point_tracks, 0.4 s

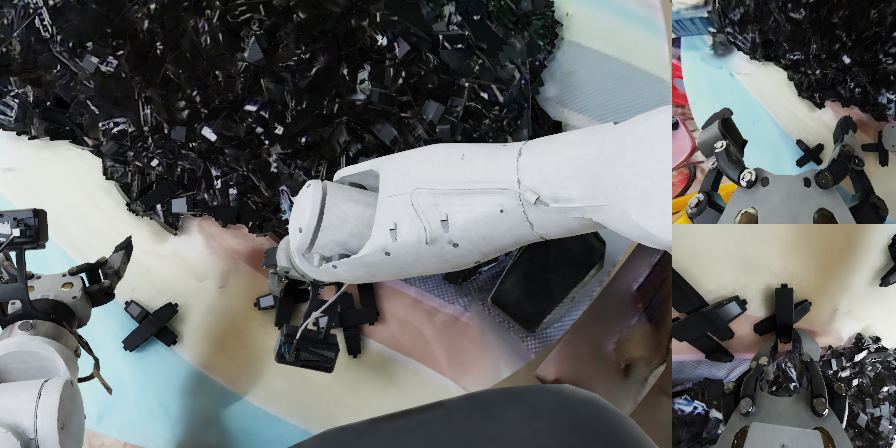R -56 68 958, -28 28 92, -95 -22 -22, 18. L -297 25 849, -9 -62 78, 99 -10 3, 120. Camera 968, 0 -26 -97
0: (315.4, 254.4, 0.848)
1: (305.9, 280.9, 0.962)
2: (276.9, 274.8, 0.954)
10: (47.1, 324.0, 0.755)
11: (132.6, 240.2, 0.851)
12: (6.3, 253.0, 0.847)

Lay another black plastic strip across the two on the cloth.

0: (316.7, 246.7, 0.804)
1: (299.8, 273.2, 0.917)
2: (283.9, 269.3, 0.912)
